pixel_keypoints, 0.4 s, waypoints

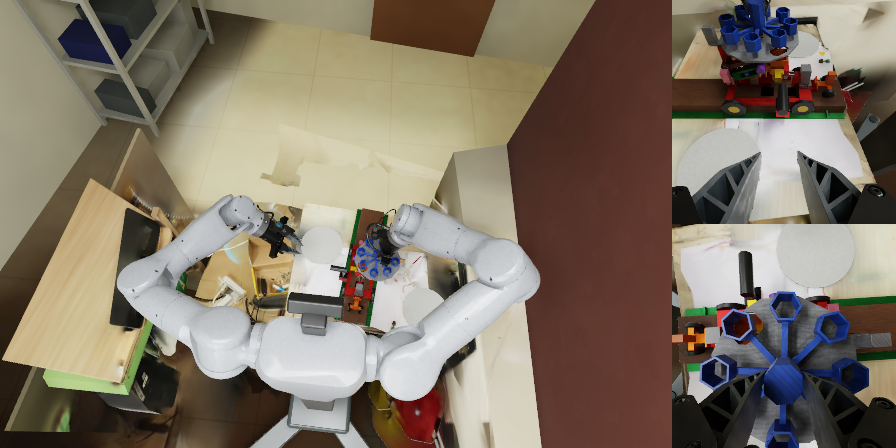R 142 96 1275, -27 39 88, 29 -84 46, 27. L -123 82 1277, 68 46 57, -19 86 -47, 28. Camera 1355, 2 -48 -88

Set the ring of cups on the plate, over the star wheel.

R558525503542548508544540498 L434513500461549498464526502
